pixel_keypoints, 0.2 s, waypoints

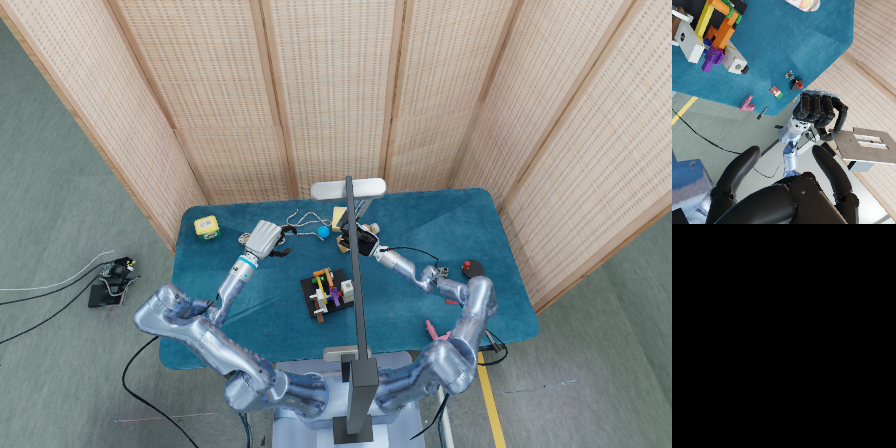R 35 10 1193, -26 -59 -76, -59 -52 61, 2, tips -25 101 101, -48 105 127, -52 87 95, -55 85 65, -70 83 53. L -136 54 1171, 81 23 54, 33 -94 -8, 46, tips 24 96 122, 45 129 140, 38 76 82, 48 74 63, 62 70 51. Camera 1406, -1 -54 -84

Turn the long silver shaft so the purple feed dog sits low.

R520536500513507502510503498i500500500 L412524506452517510445553510t500501499i500500500l500500500
